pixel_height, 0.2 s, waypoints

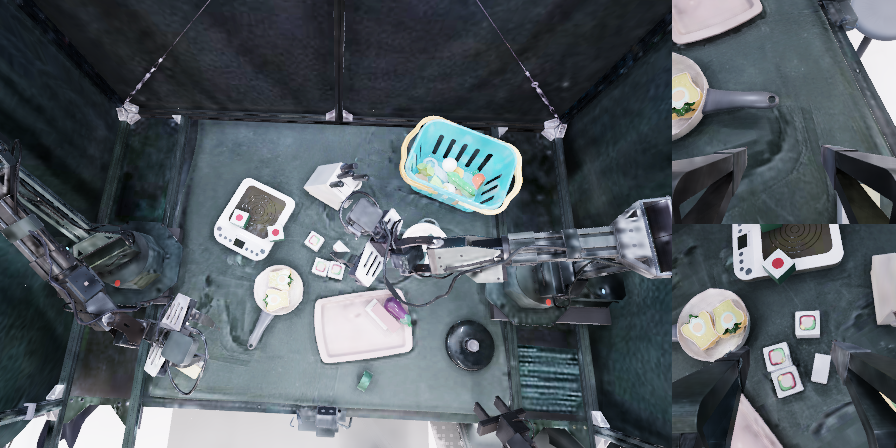R 9 738 177, -70 67 26, 49 17 86, 52. L -271 829 -17, 58 79 -19, -33 1 -94, 52. Camera 935, 0 96 28, 100 0 0

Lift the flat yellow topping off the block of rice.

R312266207507477506500 L192348089502507505500
